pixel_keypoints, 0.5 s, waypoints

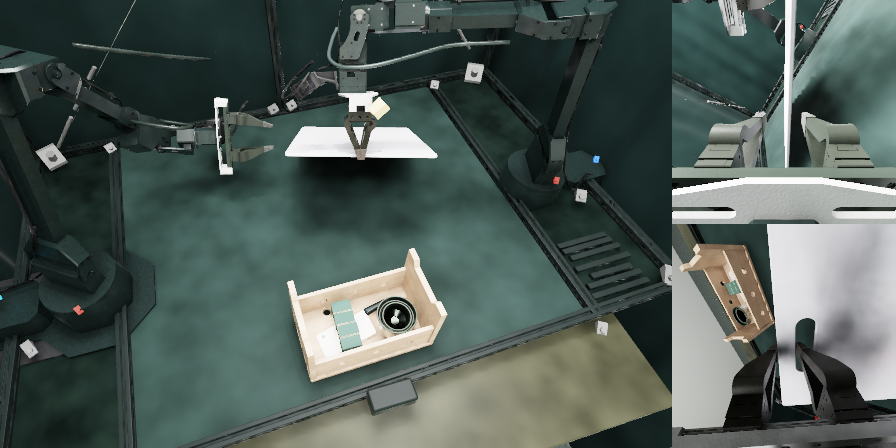R 42 -131 734, 1 94 34, 2 -34 94, 23. L -144 -180 859, 98 -5 18, -2 94 34, 39. Camera 705, 1 -59 -81

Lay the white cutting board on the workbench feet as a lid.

R525271491522382507522380477 L371371500431393501430346499
